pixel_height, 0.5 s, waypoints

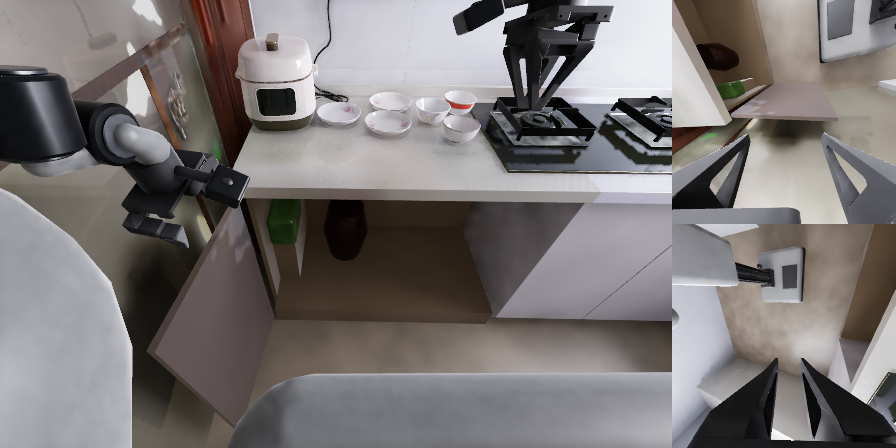R 249 165 383, -1 94 -34, 1 34 94, 26. L -218 322 332, 3 98 21, -19 21 -96, 89. Base. Camera 498, 0 71 70, 100 0 0

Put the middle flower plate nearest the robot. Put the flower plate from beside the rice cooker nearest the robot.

R531100334500500500499 L195217177 B524495499
